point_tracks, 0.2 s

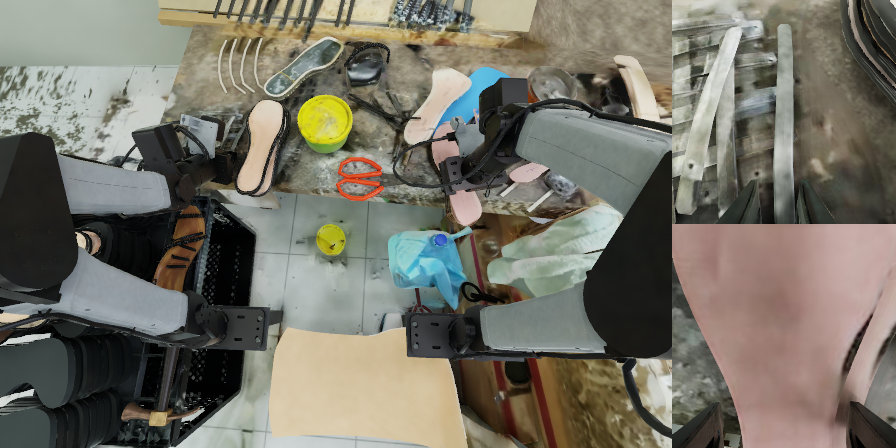R 262 -86 593, 5 15 99, 99 -16 -2, 60. L -256 -164 654, 22 -50 84, 97 23 -11, 20. Camera 586, -4 -28 -96
0: (485.0, 163.3, 0.474)
1: (439.4, 186.9, 0.594)
2: (476.6, 180.9, 0.592)
10: (195.7, 172.0, 0.554)
11: (236.1, 156.4, 0.652)
12: (220.3, 153.0, 0.657)

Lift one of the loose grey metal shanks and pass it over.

0: (484.5, 164.3, 0.476)
1: (443.7, 187.0, 0.595)
2: (471.8, 182.4, 0.593)
10: (195.8, 172.6, 0.554)
11: (232.7, 156.7, 0.654)
12: (224.1, 154.9, 0.657)
